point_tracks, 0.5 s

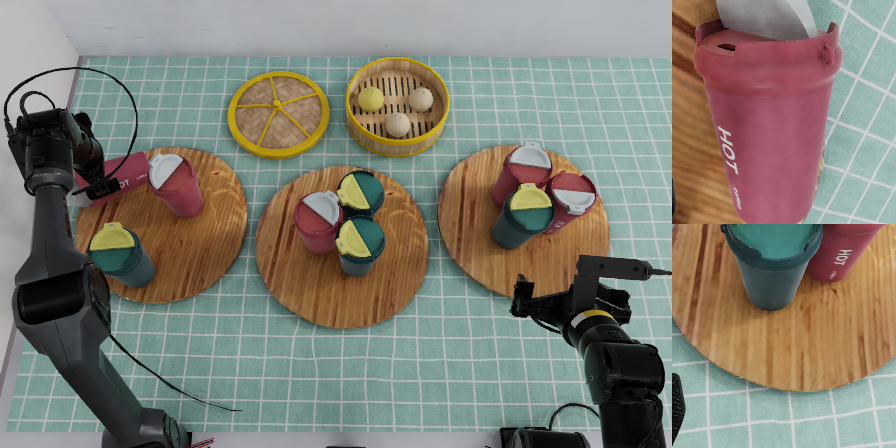R 331 92 768, 12 -32 94, 99 8 -10, 99. L -440 -112 950, -15 9 98, -42 -91 2, 99. Camera 969, -1 -39 -92
0: (584.6, 326.7, 0.656)
1: (516.7, 282.2, 0.774)
2: (599.2, 289.5, 0.763)
10: (74.7, 147.8, 0.832)
11: (84.5, 134.2, 0.952)
12: (111.0, 192.6, 0.949)

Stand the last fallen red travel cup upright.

0: (584.6, 326.6, 0.656)
1: (516.4, 282.3, 0.774)
2: (599.3, 289.6, 0.763)
10: (74.8, 151.1, 0.847)
11: (83.0, 142.3, 0.968)
12: (109.2, 198.9, 0.959)
